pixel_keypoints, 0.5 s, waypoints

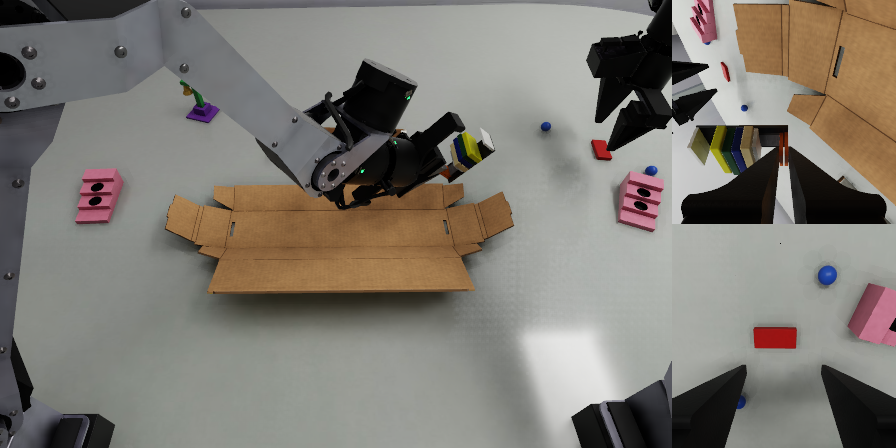R 408 -141 651, -4 62 78, -12 77 -62, 64. L 137 -76 581, 69 -3 72, -62 49 61, 7. Camera 471, 0 -62 -78

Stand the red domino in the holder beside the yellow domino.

R819255518765337516780392513 L547407500596422497607410504
